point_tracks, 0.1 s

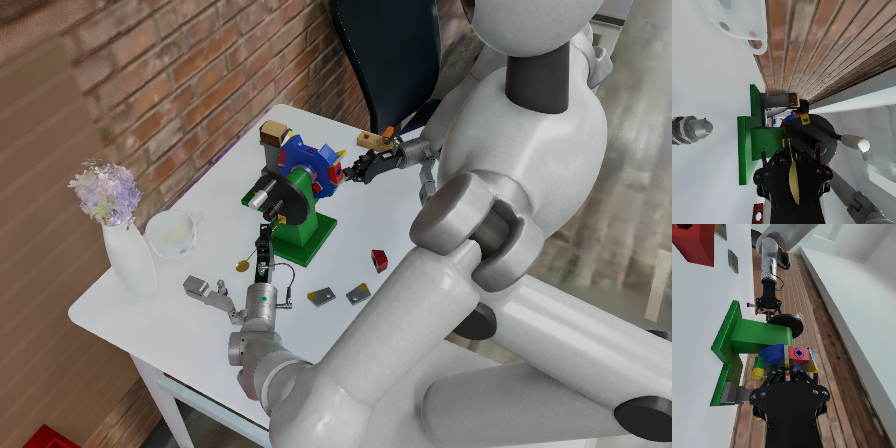R 27 -107 1256, -84 32 -44, 19 -58 -79, 7. L -137 19 1189, 1 -78 63, -4 -63 -78, 2. Camera 983, 0 -68 -73
0: (393.4, 158.8, 1.309)
1: (347.4, 178.1, 1.267)
2: (350.1, 169.9, 1.245)
10: (262.7, 283.4, 1.114)
11: (267.4, 230.1, 1.181)
12: (268.8, 236.8, 1.198)

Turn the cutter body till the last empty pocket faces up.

0: (393.4, 158.8, 1.309)
1: (347.8, 177.1, 1.264)
2: (349.7, 171.0, 1.248)
10: (263.4, 282.7, 1.114)
11: (268.2, 229.8, 1.182)
12: (269.5, 235.9, 1.198)
